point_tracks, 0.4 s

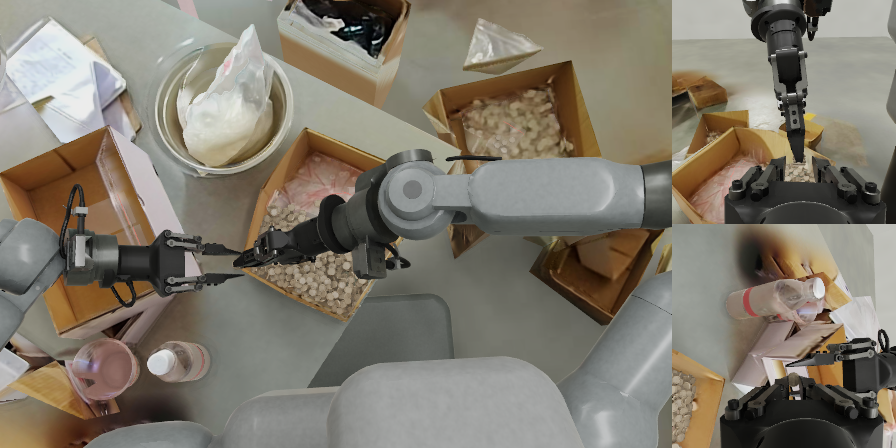R -138 58 975, -77 29 57, -62 -13 -78, 13. L -147 60 978, 89 4 45, 6 98 -21, 31. Camera 1228, 0 -20 -98
0: (302.4, 241.2, 0.908)
1: (249.6, 264.5, 0.989)
2: (232.9, 262.6, 0.962)
10: (153.1, 263.4, 0.924)
11: (236.6, 282.1, 0.973)
12: (235.7, 247.4, 0.984)

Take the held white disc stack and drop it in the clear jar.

0: (302.4, 241.2, 0.908)
1: (246.3, 264.0, 0.983)
2: (236.4, 262.9, 0.968)
10: (151.3, 263.5, 0.924)
11: (234.6, 273.4, 0.976)
12: (234.1, 256.4, 0.981)
